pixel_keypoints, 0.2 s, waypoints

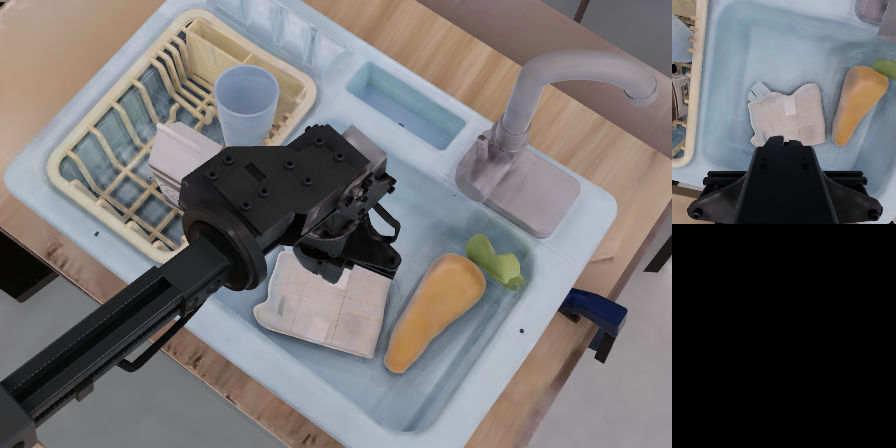R -8 23 646, -2 33 94, 92 38 -11, 0. Camera 710, 0 -36 -93

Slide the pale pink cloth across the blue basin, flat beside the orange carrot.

R492472518479549516506564516
